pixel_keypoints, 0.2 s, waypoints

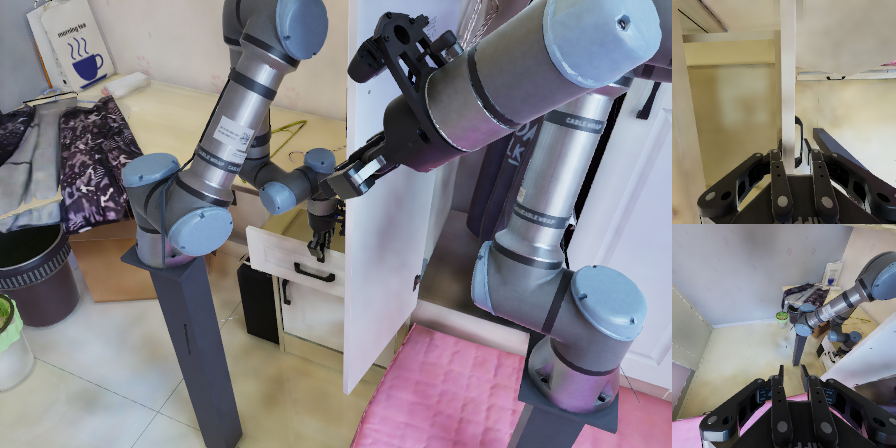R 3 -50 592, -59 29 75, 55 -55 64, 30. L -33 81 1456, 1 75 67, -40 61 -68, 35. Camera 974, 0 -76 -65

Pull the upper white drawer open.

R578367500491448502514418498 L480509480477568482484551479
